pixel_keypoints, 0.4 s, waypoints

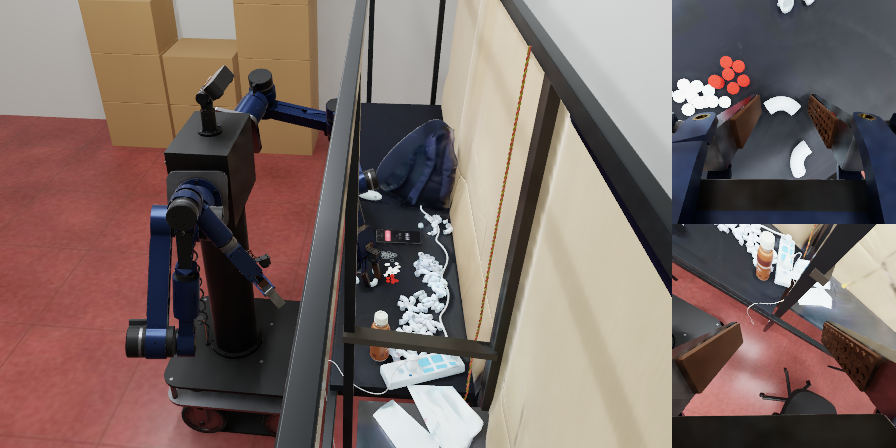R -143 181 1423, 55 72 43, 38 24 -89, 75. L 120 184 1934, 26 92 30, -62 40 -67, 50. Camera 1264, 0 -83 -56

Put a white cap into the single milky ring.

R411560500435602500447622500 L534521498539575503543566497
